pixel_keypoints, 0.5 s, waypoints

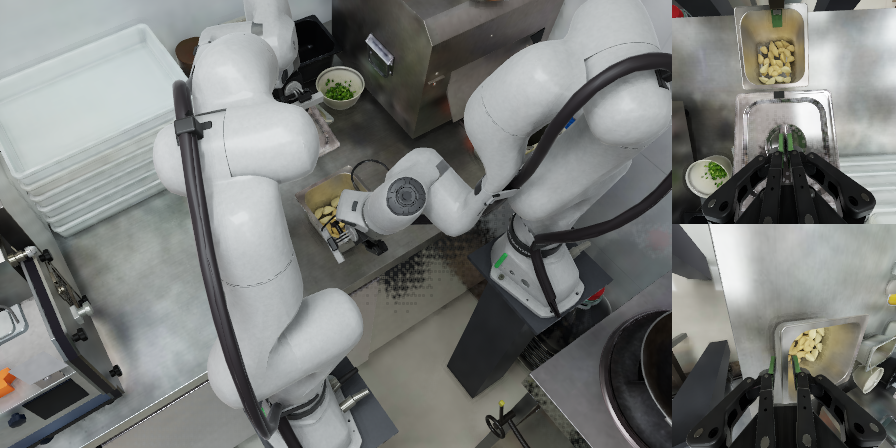R 49 22 1346, -21 21 96, -53 -85 7, 30. L -100 -217 1367, 12 68 72, -83 47 -30, 8. Camera 1233, 0 -53 -85

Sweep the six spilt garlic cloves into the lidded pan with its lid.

R548502418539538425524500425 L473362503483432491490427489
